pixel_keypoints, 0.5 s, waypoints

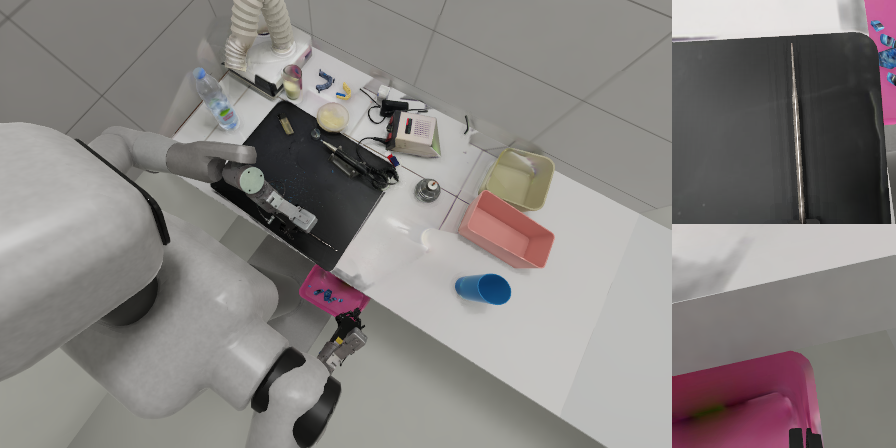R 66 276 873, 51 -54 67, 75 66 -3, 2. L -101 12 826, 43 47 77, -55 82 -19, 3. Camera 835, -1 -24 -97

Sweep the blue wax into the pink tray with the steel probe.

R506711463525656459527660460 L444475522465509520467502518
